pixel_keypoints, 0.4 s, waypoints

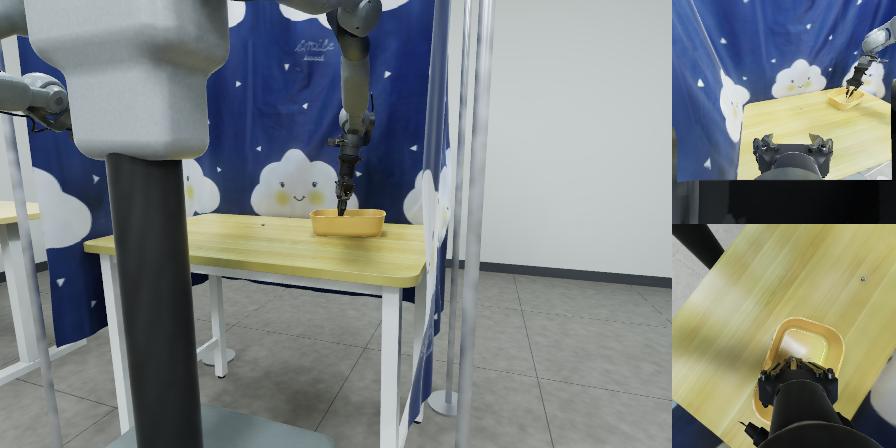R 14 -27 1260, -14 98 14, -28 -17 94, 12. L -555 -167 1133, 49 46 74, 80 11 -59, 89. Camera 265, -1 -98 -18

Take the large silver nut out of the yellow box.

R482421481473477486472475478
